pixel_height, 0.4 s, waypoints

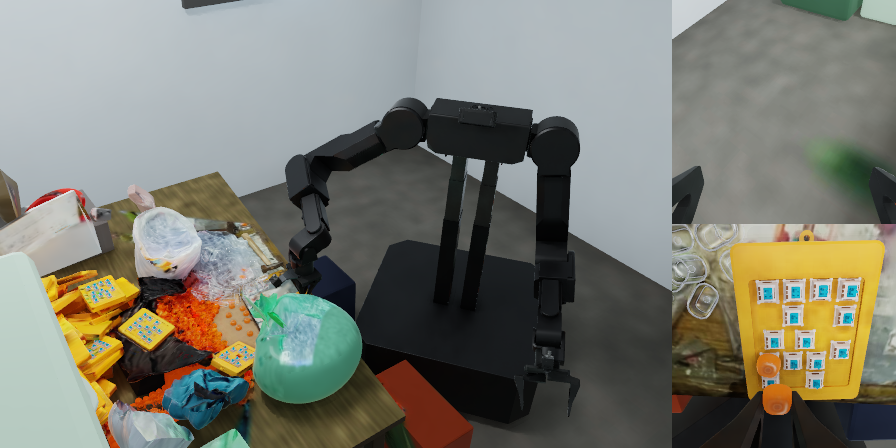R -93 1154 1324, 0 100 1, -53 -1 85, 16. L 493 1144 905, -18 55 -82, -94 15 31, 99. Base. Camera 1222, 0 56 83, 100 0 0

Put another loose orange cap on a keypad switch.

R308295058500500500496 L545408078500500500500
